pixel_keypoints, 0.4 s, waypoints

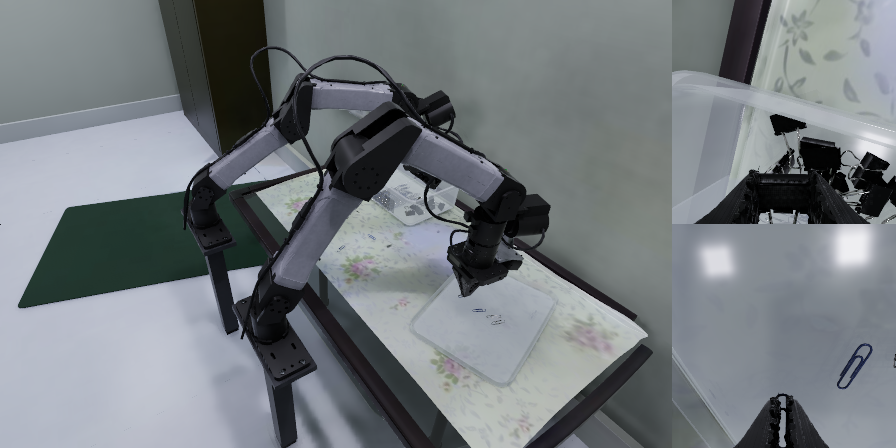R 265 135 818, -2 78 62, 42 57 -70, 6. L 258 -109 1062, 44 73 53, -66 66 -36, 23. Camera 631, 0 -80 -59

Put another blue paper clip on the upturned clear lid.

R645536495629600489635610494 L583401521594461523598453515
